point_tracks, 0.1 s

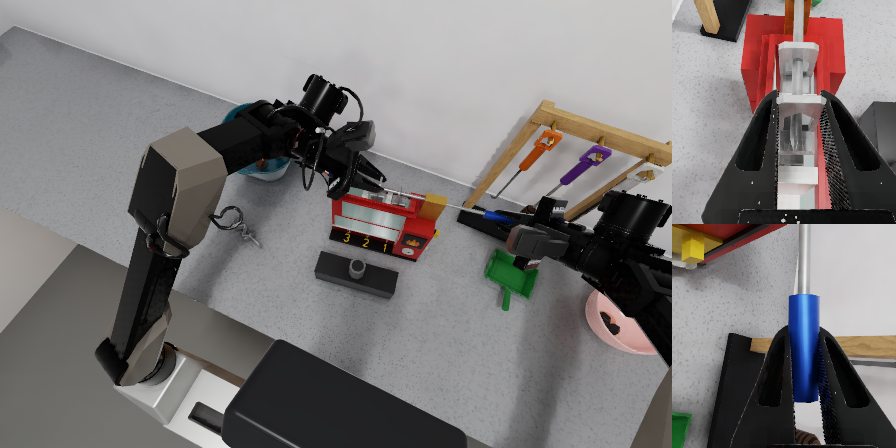R 300 -12 579, -51 -39 77, 20 -92 -33, 15. L 80 -76 590, 86 39 34, -24 88 -42, 22. Camera 727, 0 -42 -91
0: (570.0, 246.4, 0.486)
1: (496.0, 226.2, 0.585)
2: (503.1, 208.5, 0.573)
10: (322.8, 153.1, 0.549)
11: (376.6, 192.5, 0.581)
12: (380.7, 174.2, 0.599)

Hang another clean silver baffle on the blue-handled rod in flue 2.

0: (568.5, 245.6, 0.487)
1: (496.1, 222.0, 0.582)
2: (500.1, 211.9, 0.576)
10: (322.8, 153.1, 0.549)
11: (377.7, 187.7, 0.586)
12: (379.6, 178.9, 0.594)
